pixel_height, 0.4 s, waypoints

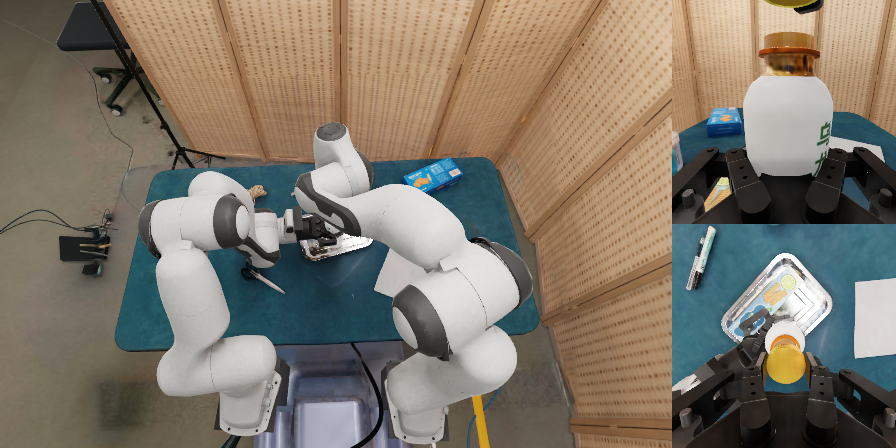R -18 948 560, 0 100 -1, 88 0 -48, 38. L 6 1082 563, 99 3 10, 10 -2 -99, 33. Camera 1203, -1 88 47, 100 1 0

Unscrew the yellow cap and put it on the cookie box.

R337201255500497500463 L342226120500500500540
